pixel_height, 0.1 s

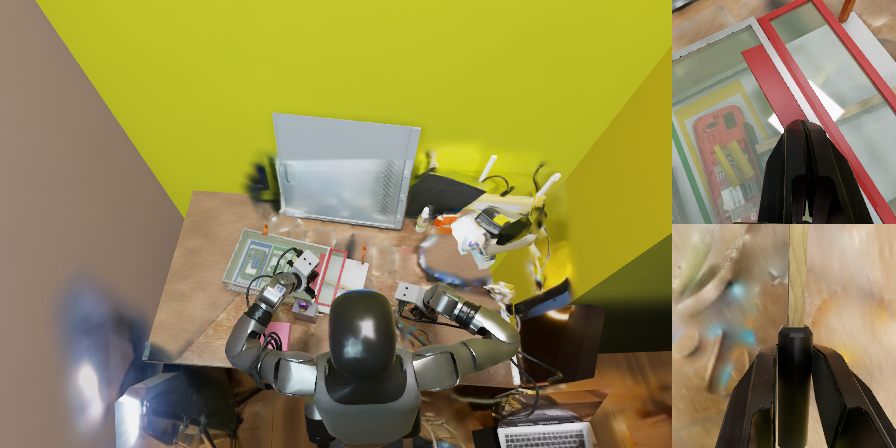R 202 1110 352, -21 98 6, 37 2 93, 18. L -84 1079 457, 50 71 49, 71 -1 -70, 0. Camera 1156, -2 87 50, 100 2 0

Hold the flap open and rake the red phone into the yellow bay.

R416312047501499500482 L316275074498500501500
